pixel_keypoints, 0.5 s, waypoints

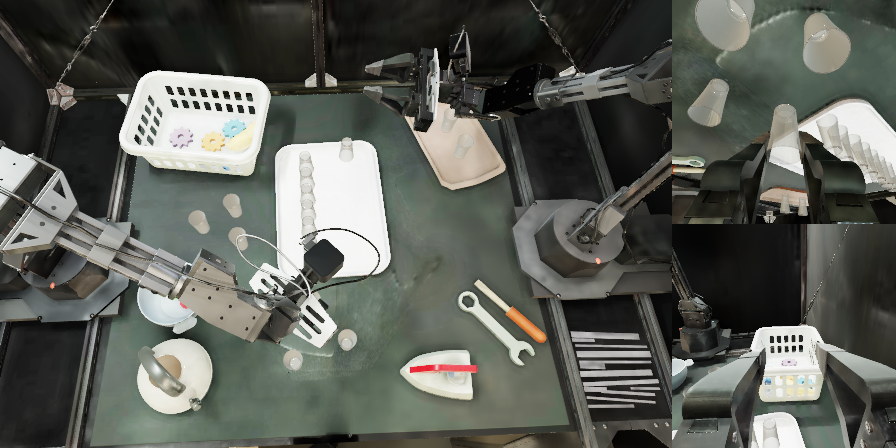R 59 -243 752, -98 -16 -12, 10 -91 40, 45. L -42 135 771, 31 7 95, -74 -61 29, 32. Camera 842, 0 -41 -91

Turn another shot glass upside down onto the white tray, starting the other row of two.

R603305500534310498536261501 L346440437406454426424463404
